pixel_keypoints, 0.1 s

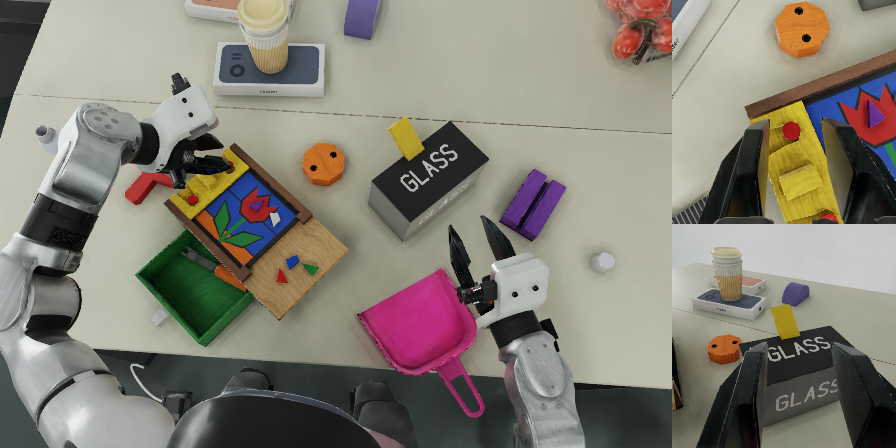R 151 6 581, -31 -87 38, 95 -30 7, 33. L -150 -92 678, 61 0 79, 42 85 -32, 28. Camera 728, 0 -35 -94

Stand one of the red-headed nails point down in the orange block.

R678658500608520500656497500 L312393532397430529384384530
